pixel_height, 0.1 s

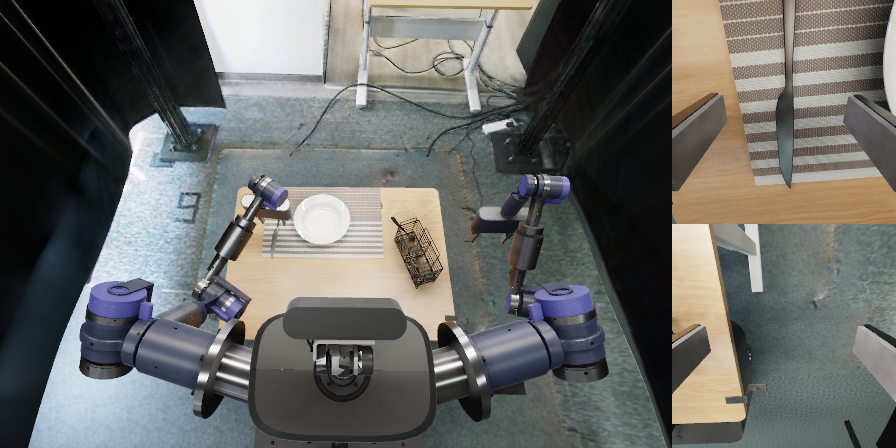R 505 1150 536, 2 100 -3, 100 -2 -3, 90. L -218 1245 650, 1 99 11, 99 0 -12, 71. Camera 1315, 1 89 46, 100 -1 0

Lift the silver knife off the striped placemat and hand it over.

R489239168500500500500 L274222062499500500464
